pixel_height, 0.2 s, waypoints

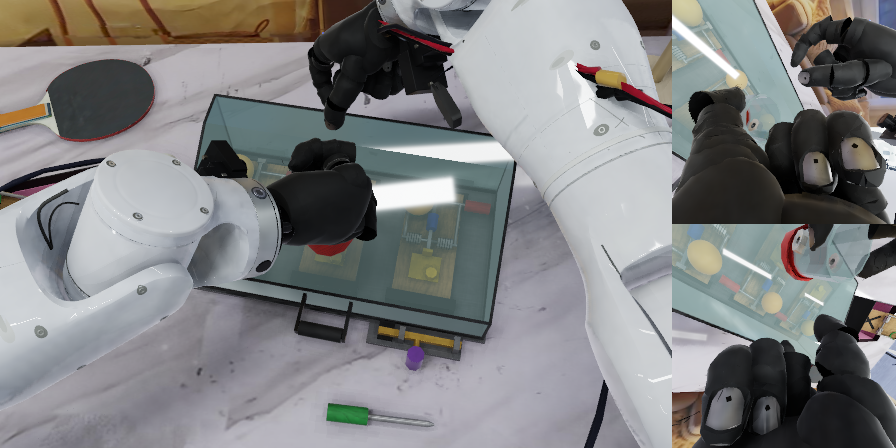R -16 514 413, -36 77 -53, -2 -57 -82, 36, tips -60 -108 191, -49 -154 203, -50 -116 104, -25 -109 113, -14 -107 107. L -29 518 329, -8 71 70, 99 1 11, 45, tips -29 107 213, -15 157 214, -23 116 122, -2 109 119, 11 106 111. Camera 698, -3 88 48, 100 4 0

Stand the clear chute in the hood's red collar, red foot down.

R336117182499495504504t501499500i500501500m500500500r500500500 L325183177500499499490t500500500i500500500l500500500
